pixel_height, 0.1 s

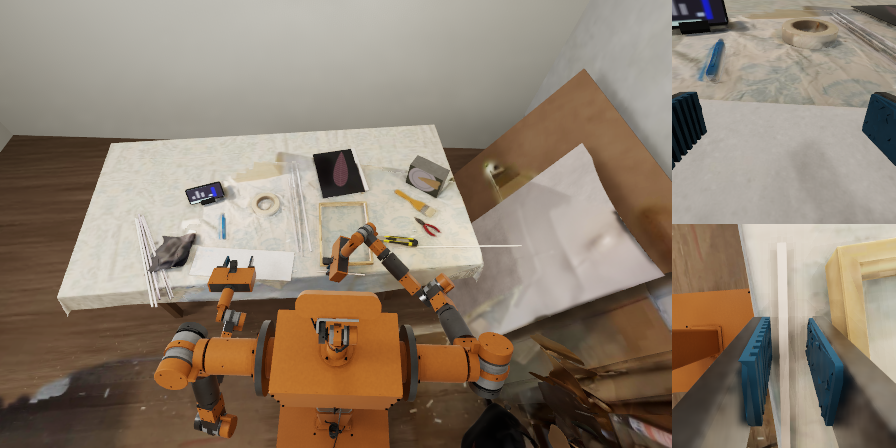R -11 1334 632, -34 94 2, 9 1 100, 19. L -374 1273 647, 1 39 92, 100 -2 0, 88. Camera 1348, 1 84 54, 100 -1 0

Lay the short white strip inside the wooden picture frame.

R330270015500501500499
